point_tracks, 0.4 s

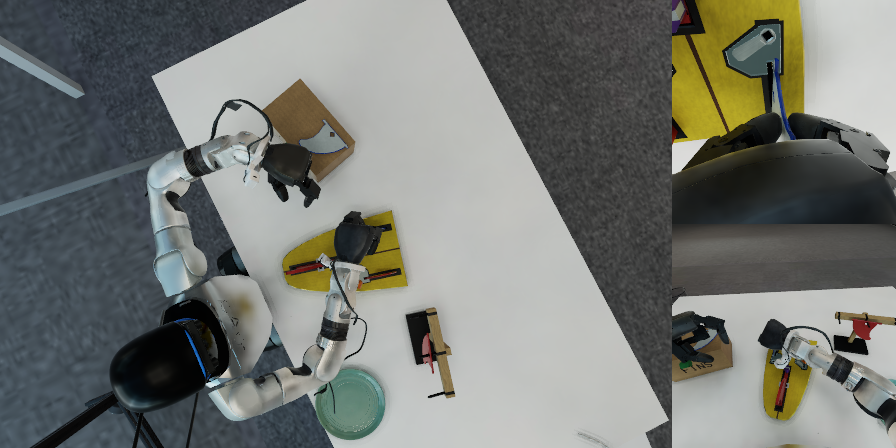R 72 15 972, 38 -18 91, -20 -97 -11, 2, tips -20 77 118, -20 95 119, -53 48 55. L -85 -51 852, 2 76 65, 90 27 -35, 40, tips 27 56 122, 30 113 119, 58 47 55. Camera 1049, 0 -4 -100
0: (348.2, 241.3, 0.863)
1: (366.6, 234.8, 0.973)
2: (364.8, 225.8, 0.971)
3: (-0.020, 0.077, 0.118)
4: (-0.020, 0.095, 0.119)
5: (-0.053, 0.048, 0.055)
10: (290.7, 150.4, 0.774)
11: (308.5, 203.6, 0.841)
12: (284.2, 196.6, 0.862)
13: (0.027, 0.056, 0.122)
14: (0.030, 0.113, 0.119)
15: (0.058, 0.047, 0.055)

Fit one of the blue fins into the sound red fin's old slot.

0: (357.5, 238.0, 0.861)
1: (371.4, 234.5, 0.974)
2: (370.0, 226.4, 0.973)
3: (-0.020, 0.076, 0.119)
10: (290.7, 150.4, 0.774)
11: (309.7, 203.9, 0.840)
12: (283.0, 196.2, 0.863)
13: (0.026, 0.057, 0.122)
14: (0.030, 0.112, 0.119)
